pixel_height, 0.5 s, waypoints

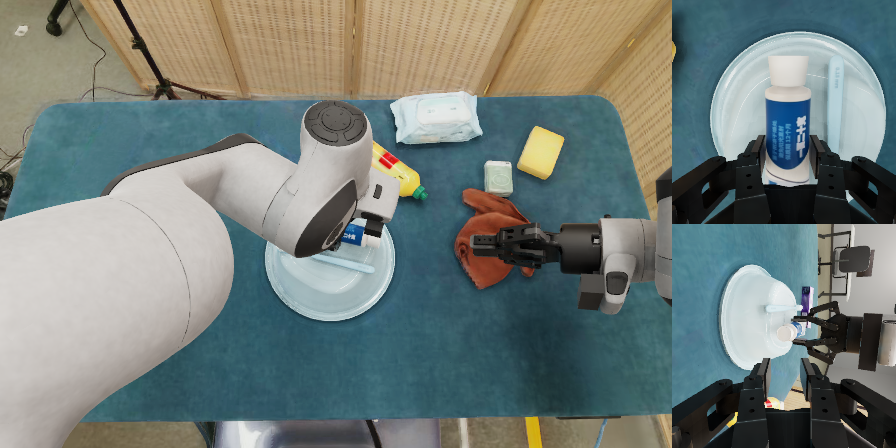R 233 638 213, -89 42 17, -41 -91 8, 27. L 1 711 270, 1 100 0, -27 0 -96, 37. Camera 837, 0 93 37, 100 1 0

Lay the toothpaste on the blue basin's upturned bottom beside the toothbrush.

R484246200500501500501 L338230112500496500463
